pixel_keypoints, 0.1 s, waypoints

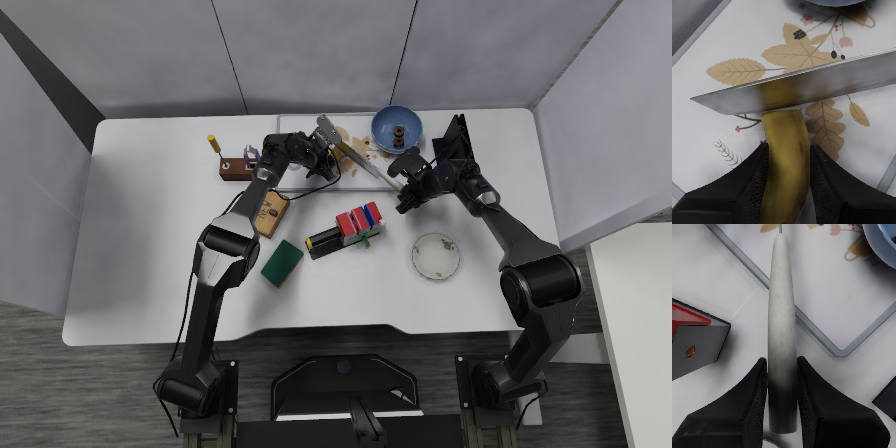R 165 -71 976, -29 10 95, 68 -67 28, 19. L -19 -166 1061, 41 -2 91, 56 79 -23, 28. Camera 998, 0 -30 -95

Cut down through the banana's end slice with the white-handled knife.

R593442514565460515571451510 L470396502497414503488396501
